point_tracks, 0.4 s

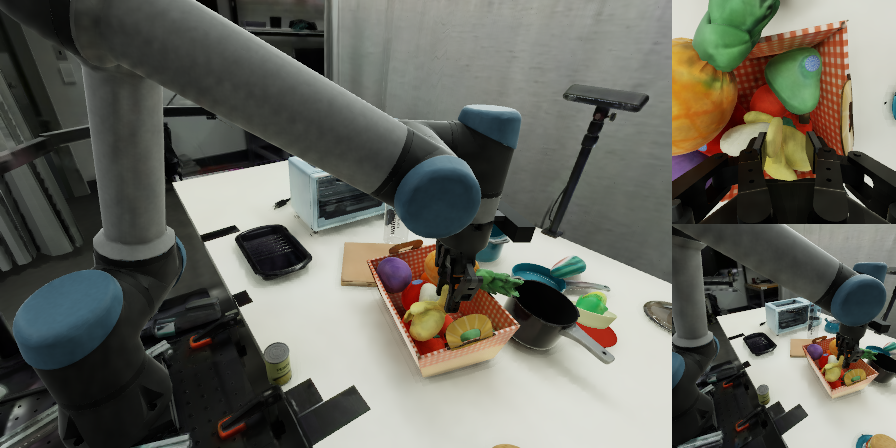R 191 121 558, -3 89 46, 5 46 -88, 36. Camera 518, 0 -87 -49
0: (462.8, 233.4, 0.503)
1: (442.5, 284.6, 0.583)
2: (454.0, 306.0, 0.534)

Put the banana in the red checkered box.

0: (473.5, 200.0, 0.471)
1: (450.7, 259.1, 0.551)
2: (463.6, 279.3, 0.502)
